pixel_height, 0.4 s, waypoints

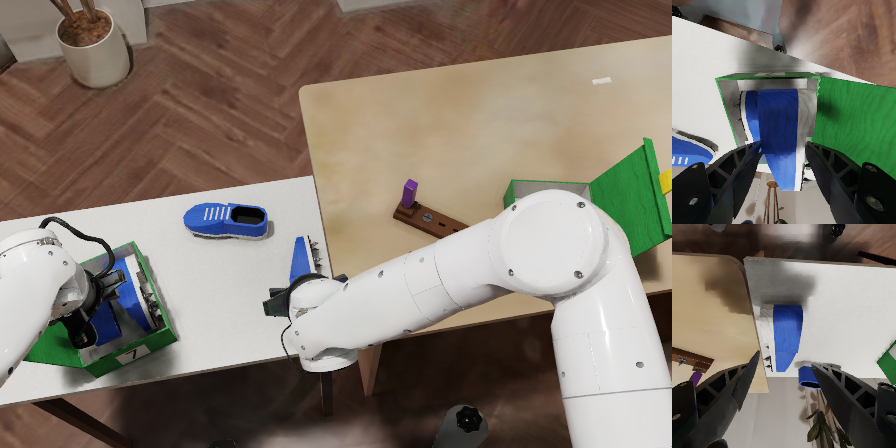R -50 963 411, -13 82 56, -98 -1 -22, 64. L -392 927 370, -15 96 24, -90 -3 -44, 50. Camera 1051, 0 88 48, 100 0 0

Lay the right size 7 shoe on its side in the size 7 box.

R306286085500501500509 L089305117499500501459
